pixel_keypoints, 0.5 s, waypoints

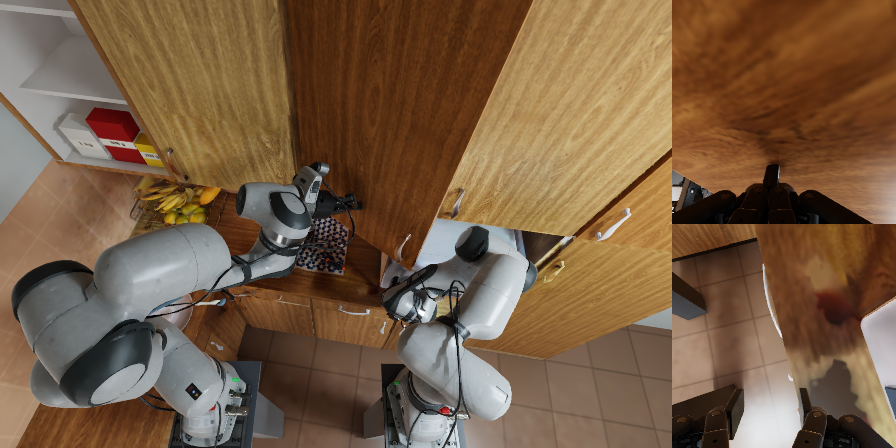R 237 364 1537, -31 42 85, 40 -75 52, 51. L 62 -50 1000, 77 0 64, 62 -26 -74, 0. Camera 1557, 2 -53 -85

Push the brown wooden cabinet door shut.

R568617500552635502558618498 L502457519535453520529458525
